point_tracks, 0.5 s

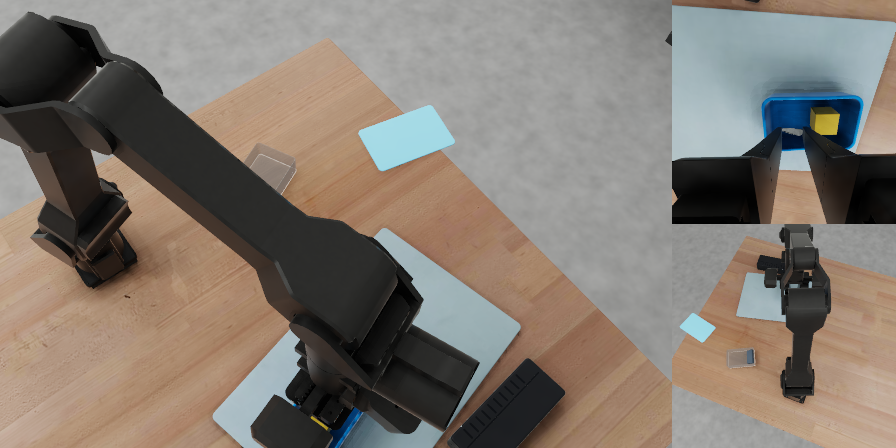R 2 160 655, 0 48 88, -57 72 -39, 18. Camera 709, 0 -48 -88
0: (339.2, 348.2, 0.549)
1: (349.0, 370.7, 0.662)
2: (327.2, 402.0, 0.647)

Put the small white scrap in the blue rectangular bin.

0: (339.1, 351.9, 0.562)
1: (348.0, 375.6, 0.673)
2: (328.3, 403.8, 0.660)
